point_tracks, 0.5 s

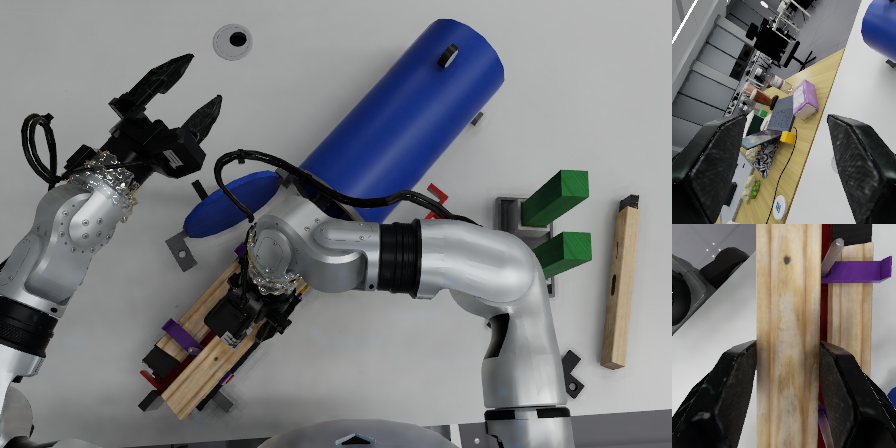R -99 112 687, -35 58 74, -75 -65 15, 35. L -134 -137 602, 57 -75 33, 38 60 71, 49. Camera 839, 0 -23 -97
0: (277.0, 267.3, 0.599)
1: (265.4, 340.2, 0.683)
2: (229.8, 307.4, 0.691)
10: (114.8, 173.2, 0.563)
11: (217.3, 109.9, 0.627)
12: (179.2, 56.4, 0.578)

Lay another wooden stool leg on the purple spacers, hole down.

0: (270.3, 266.1, 0.607)
1: (255.5, 333.4, 0.693)
2: (229.7, 309.6, 0.699)
10: (115.4, 174.7, 0.565)
11: (218.2, 112.8, 0.630)
12: (180.0, 58.5, 0.580)
